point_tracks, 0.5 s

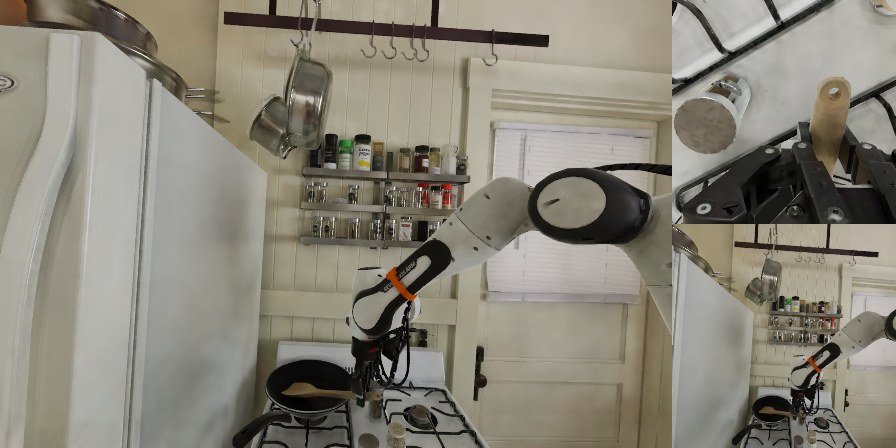R 71 461 712, -5 100 -1, -48 -3 -87, 23. Camera 576, 5 -100 0
0: (365.2, 352.8, 0.713)
1: (366.0, 393.9, 0.731)
2: (359.6, 402.7, 0.693)

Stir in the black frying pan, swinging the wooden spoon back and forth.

0: (365.7, 352.3, 0.711)
1: (365.1, 395.7, 0.719)
2: (362.0, 399.8, 0.701)
